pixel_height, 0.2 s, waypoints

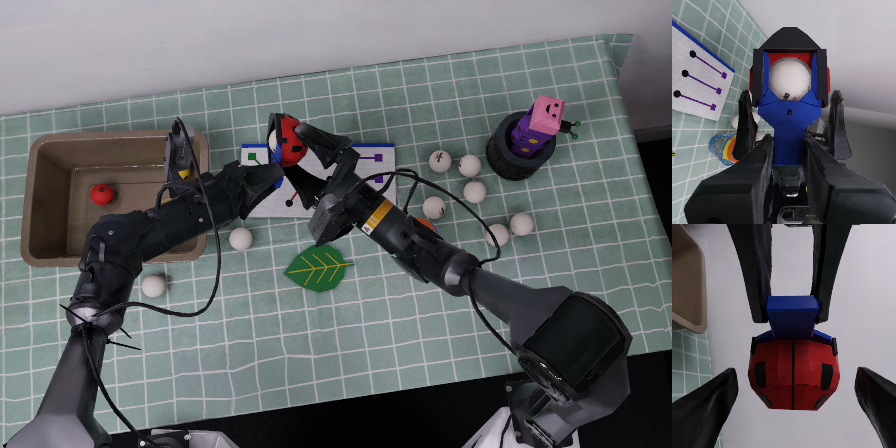R -56 757 280, -76 -5 65, 28 -93 25, 86. L -92 737 238, 76 38 52, 30 -92 24, 23. Camera 1002, 0 97 23, 100 0 0

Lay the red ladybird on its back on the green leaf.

R320154257503504498501 L259187270501505513489
